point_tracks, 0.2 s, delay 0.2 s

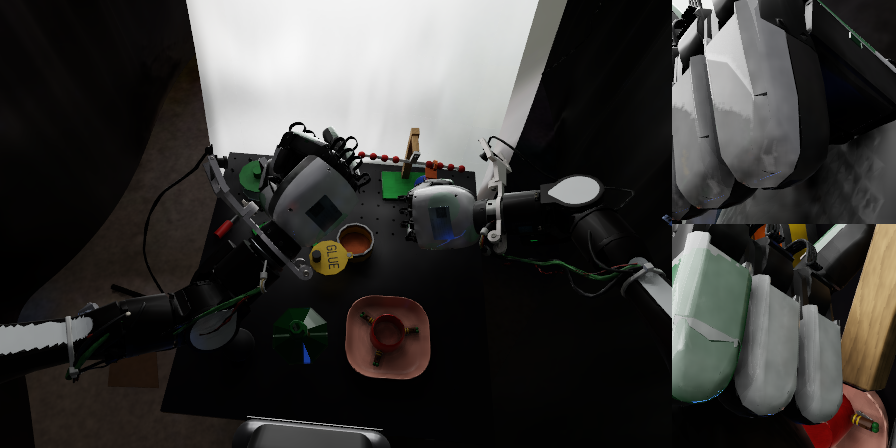R 164 -14 767, 0 30 95, 100 -1 0, 17, tips 39 93 68, 39 50 73, 24 75 5, 40 72 -8, 55 71 -20. L -44 -95 596, -1 -53 85, 85 -45 -27, 64, tips 15 -117 83, 16 -27 86, 14 -73 18, 31 -74 7, 48 -74 -3. Camera 740, 1 -51 -86
0: (451.4, 188.2, 0.653)
1: (423.5, 215.4, 0.767)
2: (445.4, 215.3, 0.767)
3: (0.039, 0.093, 0.068)
4: (0.039, 0.050, 0.073)
5: (0.024, 0.075, 0.005)
6: (0.040, 0.072, -0.008)
7: (0.055, 0.071, -0.020)
10: (296.5, 194.5, 0.494)
11: (329.9, 134.4, 0.585)
12: (276.1, 166.8, 0.608)
13: (0.015, -0.117, 0.083)
14: (0.016, -0.027, 0.086)
15: (0.014, -0.073, 0.018)
16: (0.031, -0.074, 0.007)
17: (0.048, -0.074, -0.003)

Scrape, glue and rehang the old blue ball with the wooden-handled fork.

0: (454.7, 195.9, 0.647)
1: (431.6, 222.4, 0.761)
2: (443.7, 222.3, 0.761)
3: (0.039, 0.092, 0.068)
10: (296.6, 194.4, 0.494)
11: (331.7, 133.5, 0.584)
12: (274.5, 167.8, 0.608)
